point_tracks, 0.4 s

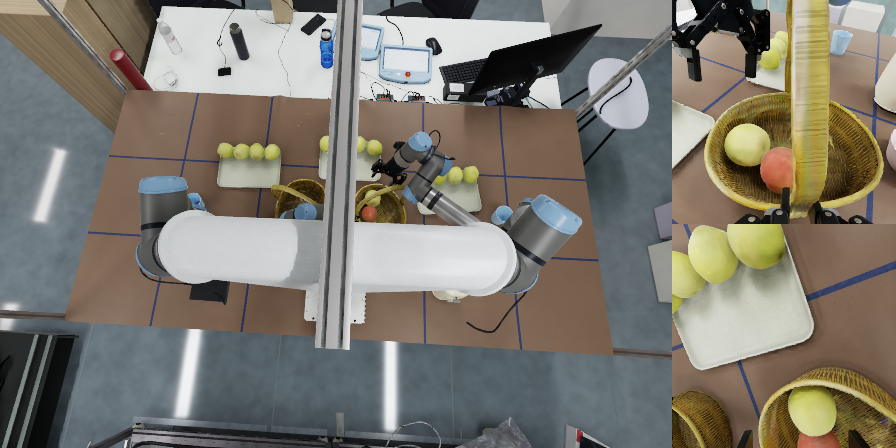R 199 -192 1558, -40 38 83, 87 44 21, 87. L 88 -40 1536, 68 1 73, 35 87 -34, 22. Camera 1587, 0 -29 -96
0: (395.4, 166.8, 1.458)
1: (370.6, 175.1, 1.547)
2: (390.9, 186.3, 1.570)
10: (337.6, 214.1, 1.448)
11: (358.0, 219.1, 1.528)
12: (354.5, 210.8, 1.543)

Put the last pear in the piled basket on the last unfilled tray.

0: (393.7, 174.4, 1.485)
1: (369.0, 181.7, 1.572)
2: (388.4, 194.4, 1.592)
10: (337.6, 214.1, 1.448)
11: (357.0, 216.9, 1.532)
12: (355.4, 213.0, 1.539)
